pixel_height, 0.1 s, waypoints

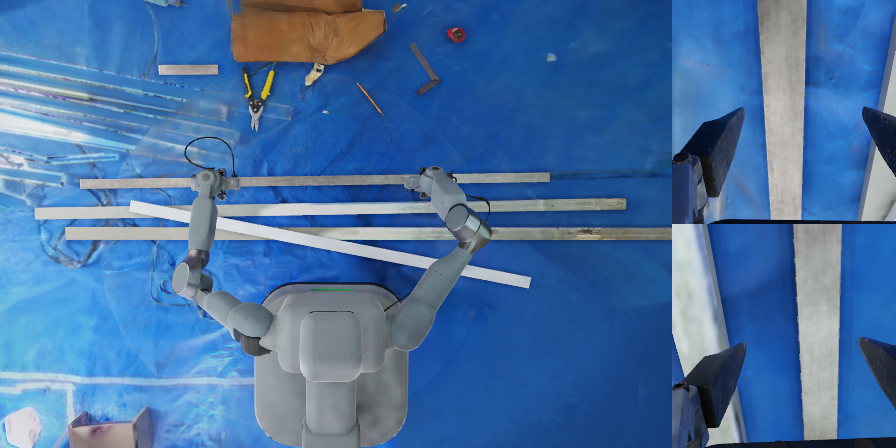R 350 2331 53, 0 100 1, -1 -1 100, 75. L -423 2331 47, 0 100 0, 1 0 -100, 75. Camera 2408, 1 100 -5, 100 -1 0

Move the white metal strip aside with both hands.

R421190085500499501501 L226188084501500501501
